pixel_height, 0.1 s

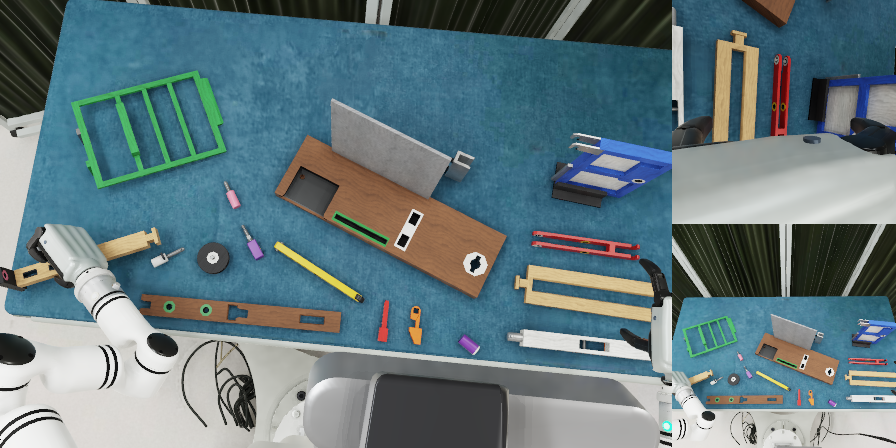R 442 923 88, -25 81 54, 7 -54 84, 103, tips -7 43 132, -7 162 139, -15 90 84, -33 89 79, -52 94 76. L -480 1061 151, -68 70 -23, -32 0 95, 28, tips -7 68 135, -5 119 142, 6 84 87, 23 85 82, 42 91 79. Camera 1118, 0 98 21, 100 0 0

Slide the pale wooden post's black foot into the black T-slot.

R636297195500500500499 L052266064501500501472t500500500
